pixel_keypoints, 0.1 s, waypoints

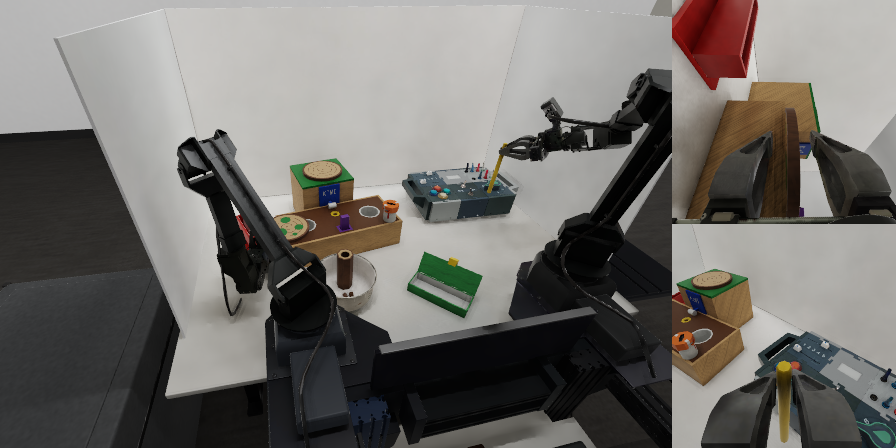R 475 -208 922, -73 0 69, 61 -47 64, 11. L -181 21 934, 10 -59 80, -1 -80 -60, 39. Camera 664, 0 -81 -59

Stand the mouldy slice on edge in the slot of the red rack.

R717380500666392504668389496 L425554503435497500438526505
